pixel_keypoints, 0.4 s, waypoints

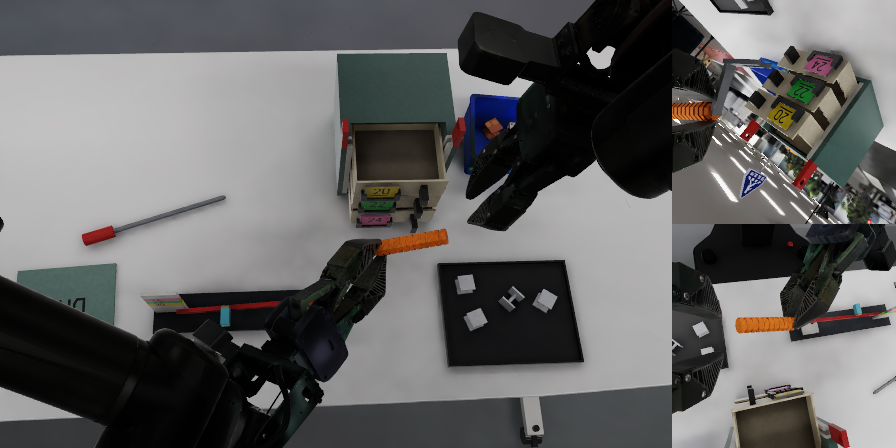R 153 -19 670, -37 51 78, 8 -82 57, 32. L 51 33 722, 58 -64 50, -35 -76 -55, 18. Camera 858, 4 -38 -92

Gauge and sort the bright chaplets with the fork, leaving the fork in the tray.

R696386516625519497626464508 L487646506552534504556551492
